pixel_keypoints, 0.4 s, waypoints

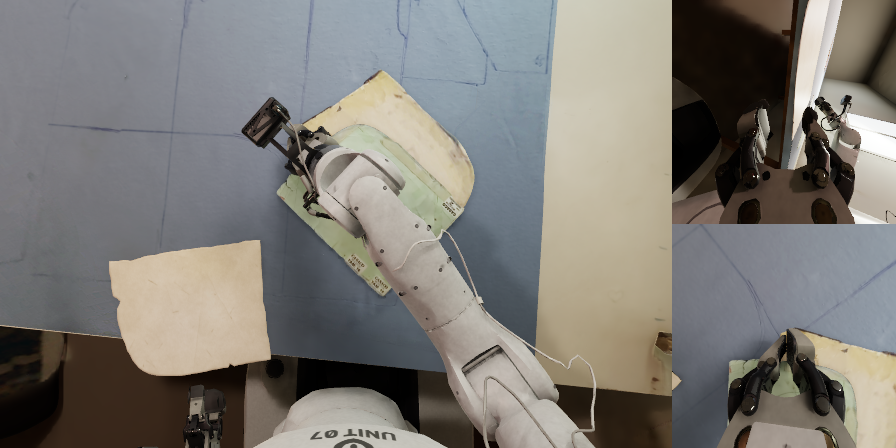R -72 -144 845, -45 -43 79, 66 -75 -3, 0. L -234 298 864, -13 -89 43, -10 -42 -90, 44. Camera 865, -4 -4 -100

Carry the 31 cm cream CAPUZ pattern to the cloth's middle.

R488412512454386511463369511 L369860499360749496374755502
